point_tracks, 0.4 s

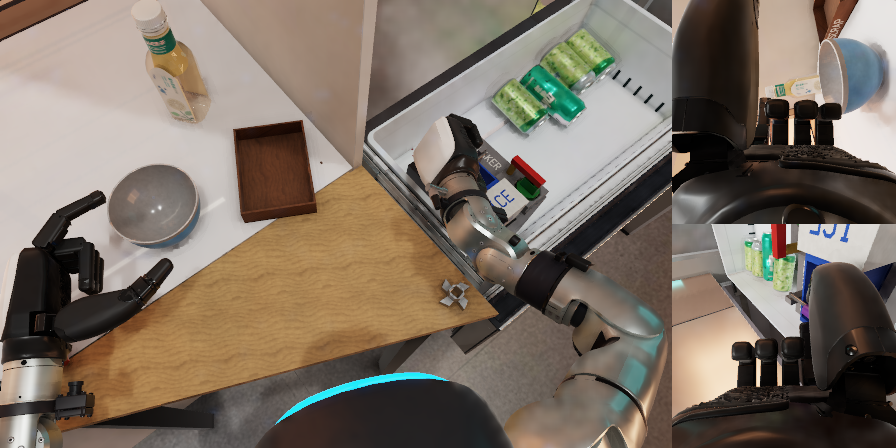R 212 -95 761, 31 9 95, -60 -75 27, 26, tips -64 79 185, -69 123 190, -56 85 122, -74 95 117, -93 101 109. L -236 12 507, 68 -72 14, 74 66 -15, 97, tips -25 -37 201, -26 -152 207, -29 -83 134, -49 -88 131, -70 -93 128. Camera 630, 0 -41 -91
0: (460.2, 148.7, 0.648)
1: (474.0, 176.4, 0.755)
2: (455.2, 156.6, 0.767)
3: (-0.064, 0.079, 0.185)
4: (-0.069, 0.123, 0.190)
5: (-0.056, 0.085, 0.122)
6: (-0.074, 0.095, 0.117)
7: (-0.093, 0.101, 0.109)
10: (37.3, 317.4, 0.490)
11: (157.4, 271.3, 0.498)
12: (86.5, 200.7, 0.516)
13: (-0.025, -0.037, 0.201)
14: (-0.026, -0.152, 0.207)
15: (-0.029, -0.083, 0.134)
16: (-0.049, -0.088, 0.131)
17: (-0.070, -0.093, 0.128)

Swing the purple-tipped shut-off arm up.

0: (460.4, 150.7, 0.650)
1: (468.4, 173.2, 0.761)
2: (460.2, 164.5, 0.767)
3: (-0.062, 0.086, 0.182)
4: (-0.068, 0.117, 0.186)
